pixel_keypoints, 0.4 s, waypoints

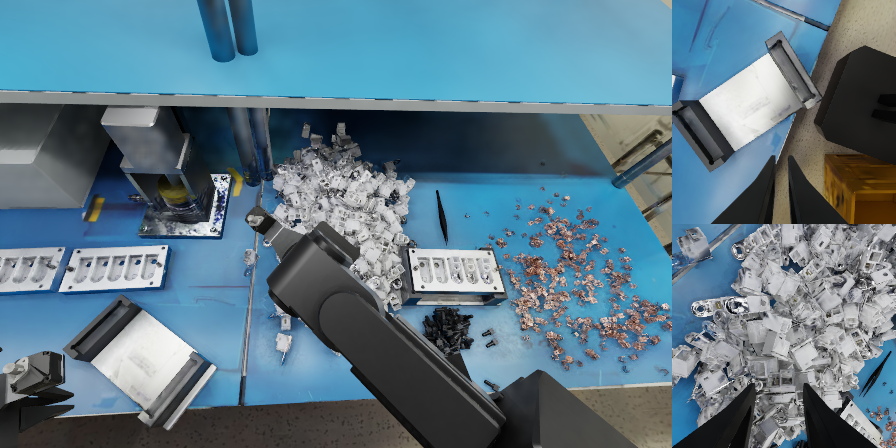R -24 58 473, 2 5 100, 65 -76 3, 36. L -306 199 343, 24 37 90, 41 80 -44, 9. Camera 553, 8 -50 -86

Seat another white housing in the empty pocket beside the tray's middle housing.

R479571533475582525499538524 L101807500224793497224745503
